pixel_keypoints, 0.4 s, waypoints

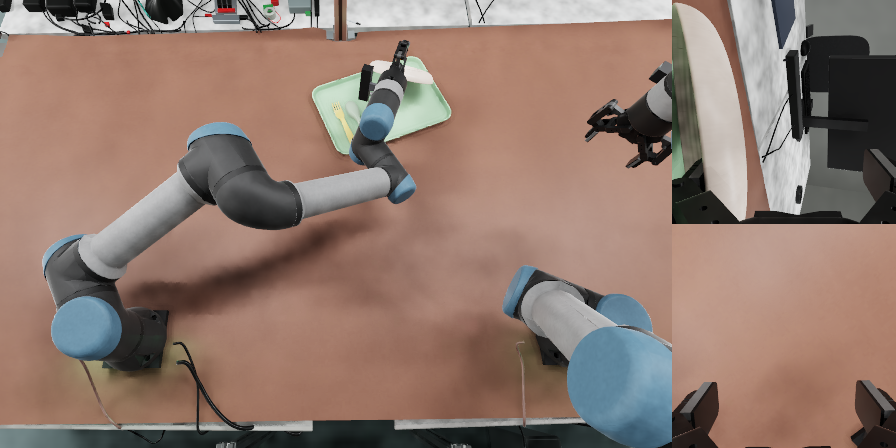R 558 -151 816, 1 33 94, 75 62 -22, 85. L 183 -454 1102, 32 -77 55, 5 -57 -82, 85. Camera 1029, -2 -37 -93

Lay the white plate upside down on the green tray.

R815339500 L557288506571214479565264496
